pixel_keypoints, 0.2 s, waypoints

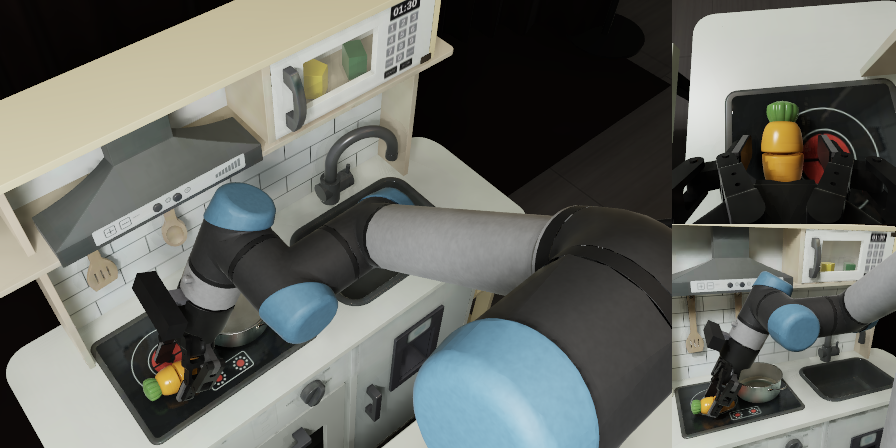R -219 202 980, -39 77 51, -56 -63 53, 59. Camera 914, 0 -64 -77

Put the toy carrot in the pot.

R366629501353754502328693500
